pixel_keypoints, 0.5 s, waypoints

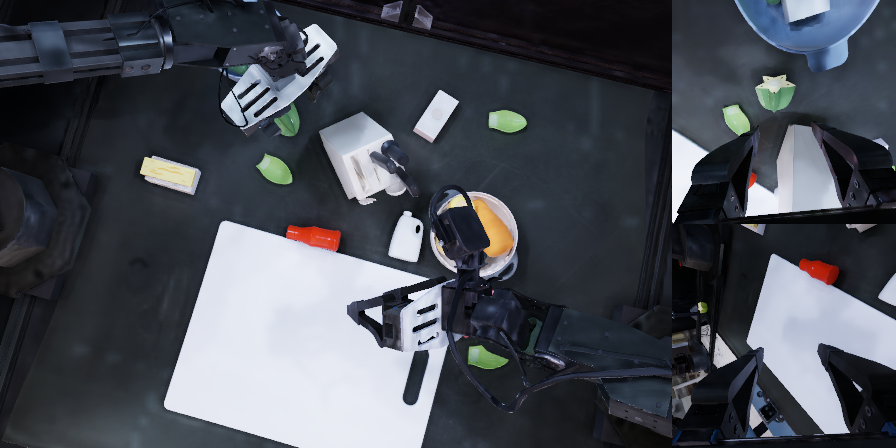R 44 92 646, -69 -5 73, 73 -12 68, 55. L -58 -153 753, 3 11 99, 75 -66 5, 55. Camera 804, 1 -13 -99

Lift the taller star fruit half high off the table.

R624644500 L446308583473328571434377569
